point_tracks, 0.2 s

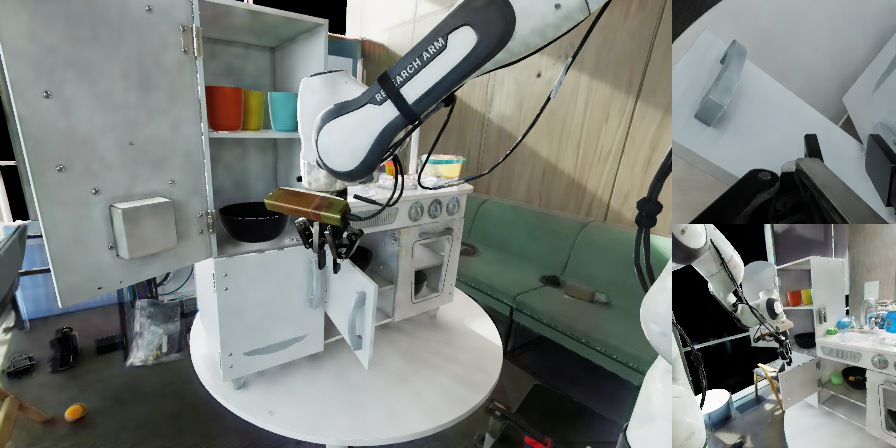R -13 80 663, 3 89 45, -88 -19 43, 30. Camera 629, 3 -96 -29
0: (326.9, 209.3, 0.609)
1: (340.6, 268.2, 0.652)
2: (318.2, 261.9, 0.674)

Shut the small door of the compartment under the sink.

0: (343.5, 219.1, 0.629)
1: (356.7, 274.7, 0.674)
2: (334.0, 269.8, 0.693)
